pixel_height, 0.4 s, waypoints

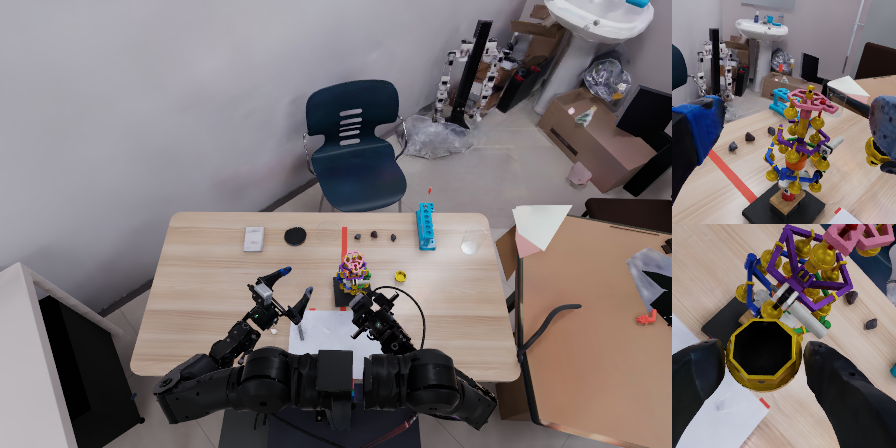R 55 1035 402, -36 50 79, 71 -39 58, 39. L -111 939 417, 68 -16 71, 70 -12 -70, 80. Camera 1249, -1 85 53, 100 2 0

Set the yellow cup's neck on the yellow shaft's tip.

R362265295497535520461 L299279310500500500501
